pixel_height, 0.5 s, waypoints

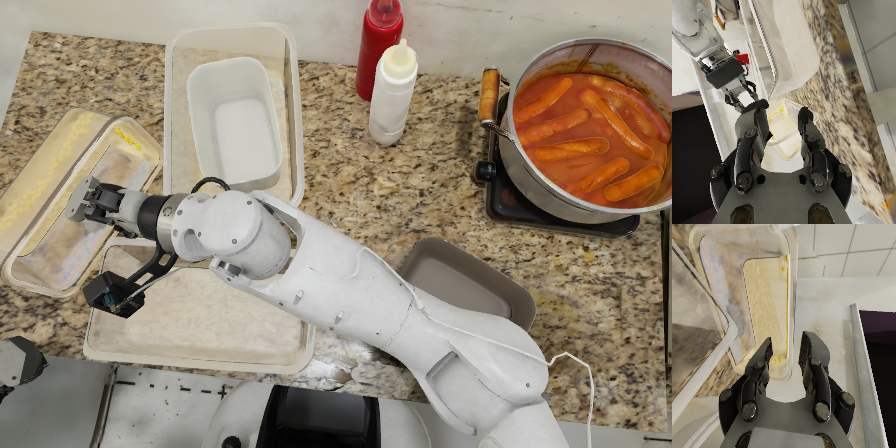R -327 621 180, -92 32 22, -29 -94 16, 37. L -392 662 -13, 73 38 57, -32 92 -21, 37. Camera 771, 0 97 24, 100 0 0

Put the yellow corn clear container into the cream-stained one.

R057194139499499502501 L033358110500500500501
